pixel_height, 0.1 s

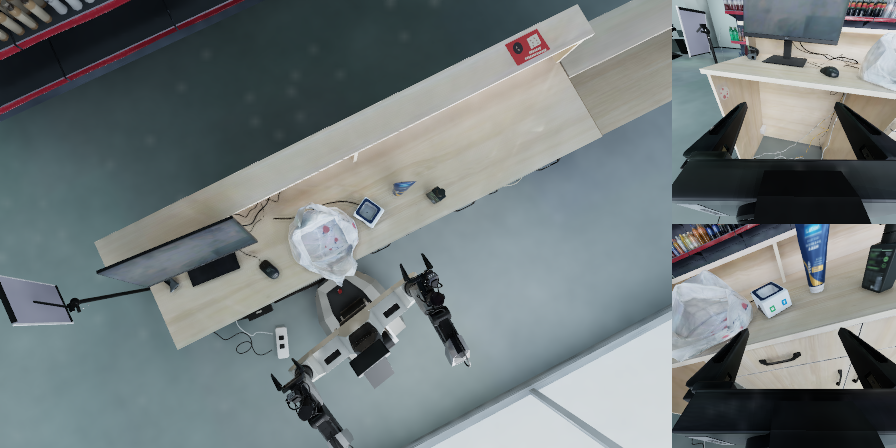R 333 1454 -31, -41 7 91, 89 27 38, 106. L -221 1487 -489, -61 -6 79, 80 -6 60, 106. Camera 1548, 0 100 9, 100 0 0

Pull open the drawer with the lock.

R415255099487512508500
